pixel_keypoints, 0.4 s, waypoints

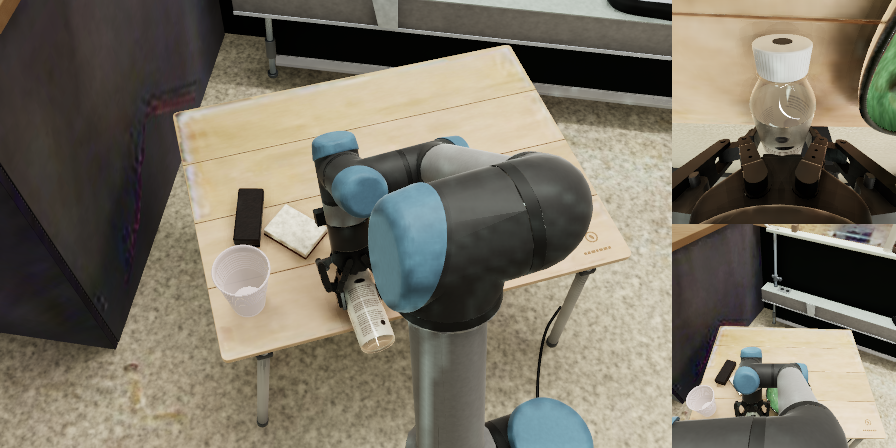R 46 130 1258, 17 90 39, 95 -25 16, 60. Camera 1171, 0 -54 -84

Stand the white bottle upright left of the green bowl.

R514506482514602486536592481
